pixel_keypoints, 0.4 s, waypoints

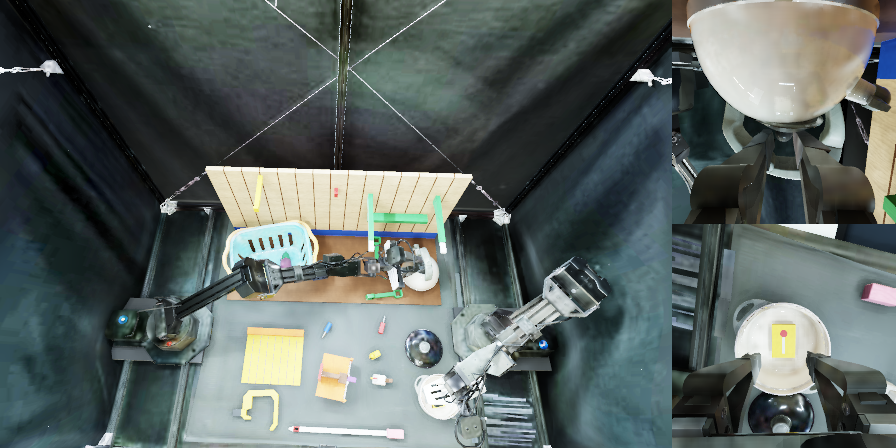R 292 464 1037, 1 62 79, -98 15 -10, 43. L 267 125 1206, 98 -2 21, -11 -90 43, 15. Camera 1228, 2 -44 -90

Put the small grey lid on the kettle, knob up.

R618736502620752502596760501 L549563504584554503585565507
